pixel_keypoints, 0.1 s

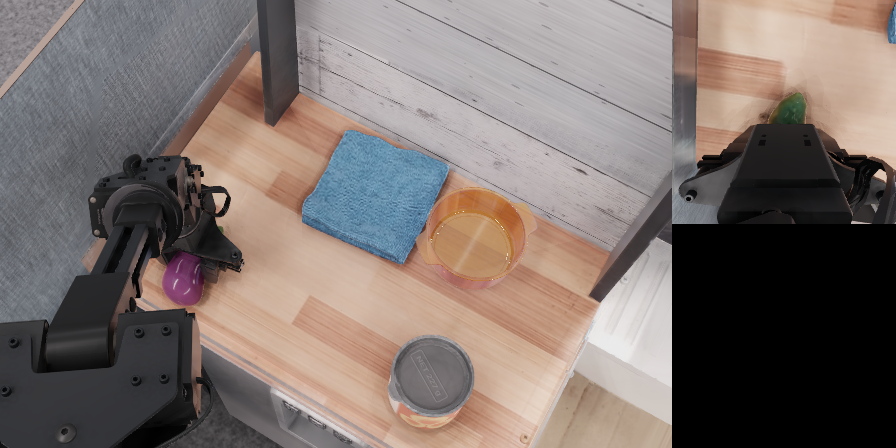R -126 31 802, -1 38 92, 93 34 -13, 32. Camera 764, 0 -39 -92

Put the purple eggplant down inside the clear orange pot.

R336463491348540489369553495
